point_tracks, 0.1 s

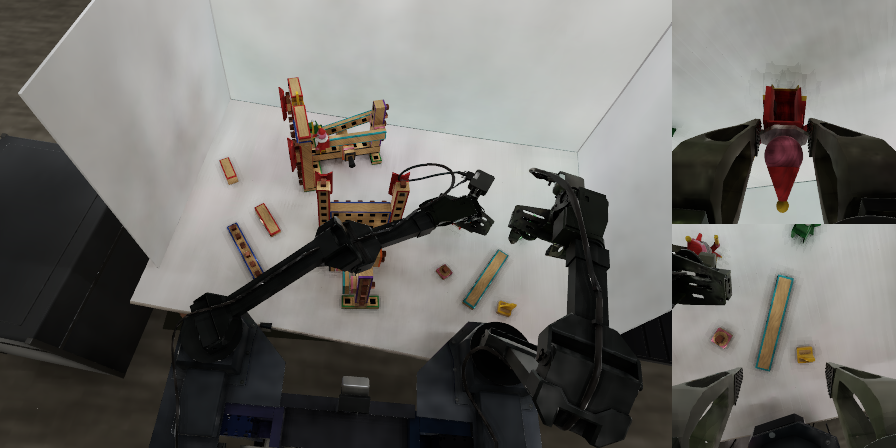R 411 45 843, 6 36 93, 91 36 -20, 66. L 341 -16 1092, 26 8 96, -83 -50 27, 34. Camera 996, 1 -50 -87
0: (557.1, 225.3, 0.731)
1: (510.9, 238.0, 0.852)
2: (552.1, 253.3, 0.834)
10: (462.8, 213.4, 0.977)
11: (452.1, 213.4, 1.100)
12: (469.9, 223.1, 1.085)

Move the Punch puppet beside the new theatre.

0: (558.5, 219.8, 0.727)
1: (511.5, 231.6, 0.849)
2: (553.4, 246.4, 0.833)
10: (468.7, 211.9, 0.957)
11: (465.4, 213.2, 1.073)
12: (472.2, 216.9, 1.068)
